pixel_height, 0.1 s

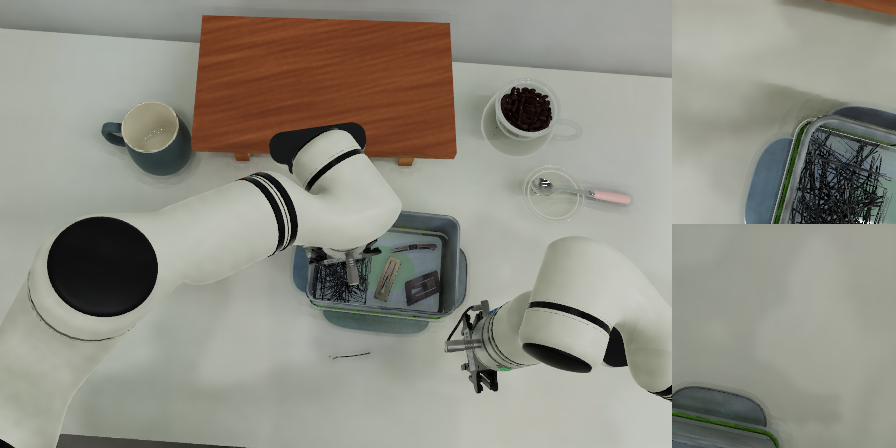R 177 754 68, 0 100 0, 11 0 -99, 18. L 27 781 196, 4 100 5, 99 -5 16, 24. Camera 851, 2 95 30, 100 -2 0

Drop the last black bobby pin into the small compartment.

R468356098500500500499 L344259070500500500501
